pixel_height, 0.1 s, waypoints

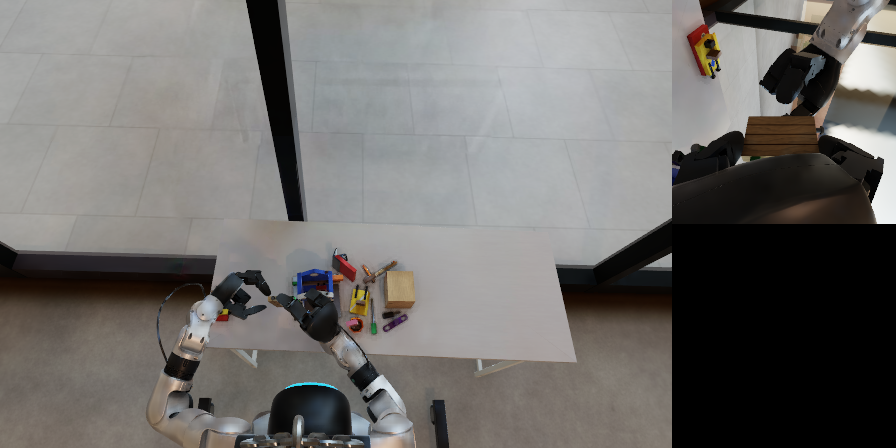R -101 899 253, -86 15 49, -20 -98 -6, 67, tips -23 46 131, -27 122 125, -51 43 53. L -149 908 263, 93 31 -20, 21 3 98, 23, tips 20 66 125, 15 90 124, 47 33 51. Camera 1110, 1 89 45, 100 -2 0

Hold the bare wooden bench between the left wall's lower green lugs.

R285304212500500501456i500500500 L267300202501499501506t500502500i500500500
